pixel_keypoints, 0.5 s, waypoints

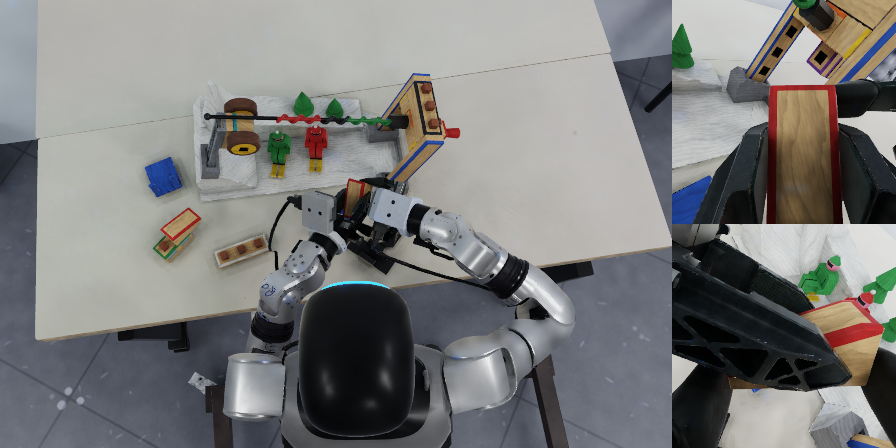R 38 -36 956, -81 -27 52, 30 -95 -2, 63. L 35 -48 950, 51 -75 42, 82 27 -51, 31. Camera 1013, 0 -31 -95

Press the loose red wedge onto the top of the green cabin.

R587496499513510500532426500 L482540500529461503510453496
